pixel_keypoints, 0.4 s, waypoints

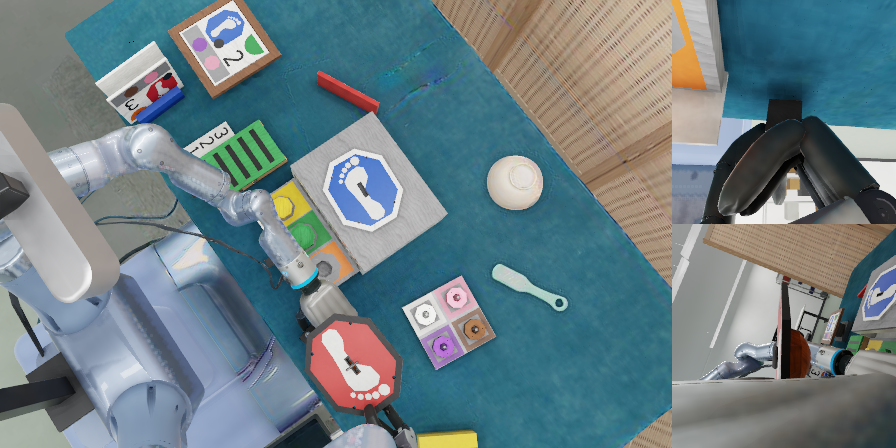R 49 278 912, -30 -95 8, 29 -1 96, 5, tips -17 93 108, -39 100 139, -39 76 93, -50 75 74, -64 75 60. L -48 217 1164, -45 61 65, 74 67 -11, 27, tips 11 94 121, 34 114 148, 30 71 85, 43 79 70, 57 75 56. Camera 1217, 0 -17 -99

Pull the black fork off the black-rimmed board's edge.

R555870500530770503534764497t500500501i500501500 L503617511482671511471656509t500500501i500501500
